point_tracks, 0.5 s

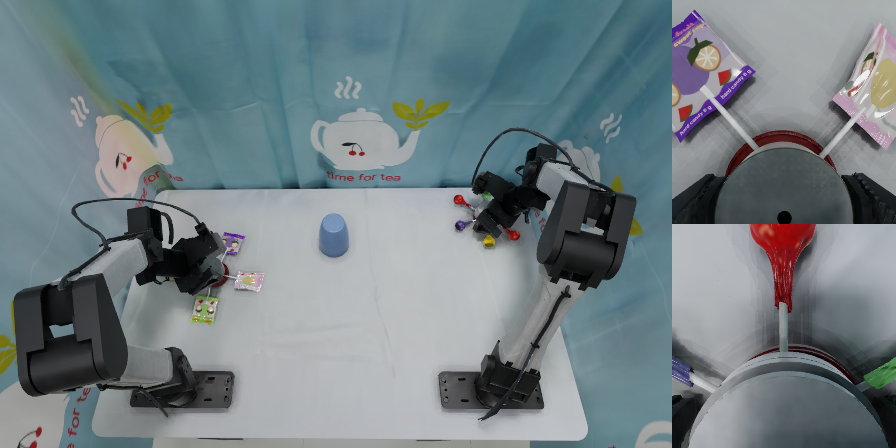R 384 -20 996, -26 29 92, 66 -65 39, 81. L -287 103 906, 43 19 88, 55 72 -43, 51. Camera 874, -1 -50 -87
0: (519.8, 199.6, 0.885)
1: (477.0, 229.1, 0.976)
2: (497.1, 203.7, 1.015)
10: (169.5, 262.9, 0.800)
11: (217.9, 280.5, 0.890)
12: (205.2, 256.8, 0.921)

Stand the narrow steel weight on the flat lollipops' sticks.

0: (519.7, 199.6, 0.885)
1: (476.9, 229.1, 0.976)
2: (497.1, 203.6, 1.015)
10: (169.7, 263.1, 0.800)
11: (220.8, 285.7, 0.885)
12: (202.7, 252.0, 0.928)
